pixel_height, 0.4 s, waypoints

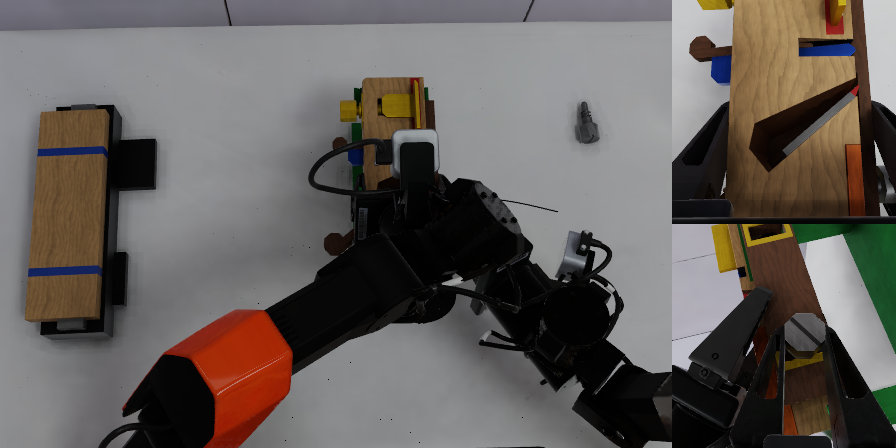R 132 789 248, -51 22 83, 0 97 -26, 22. L 71 769 292, -1 65 76, 100 1 1, 80. Camera 913, 0 95 30, 100 0 0

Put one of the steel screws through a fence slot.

R456226125500500500521 L401182145500500500459
